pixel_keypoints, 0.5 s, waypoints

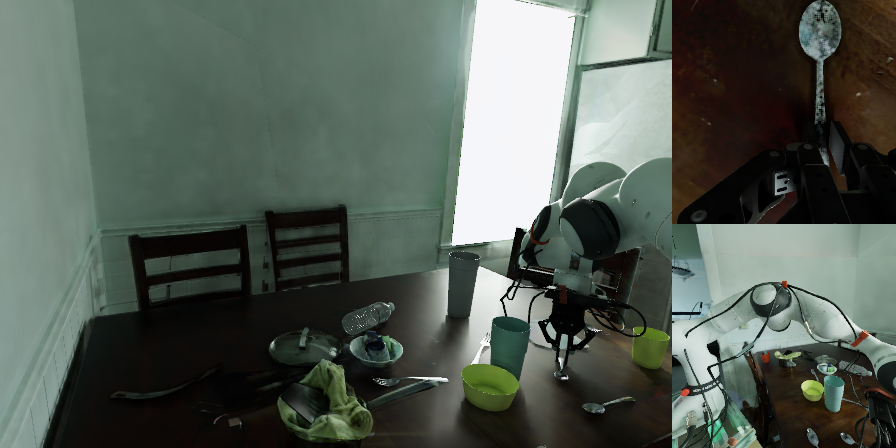R 584 348 1070, -20 97 -11, -87 -12 47, 17. Camera 573, 2 -98 -22

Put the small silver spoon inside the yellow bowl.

R749618367740694393731688395
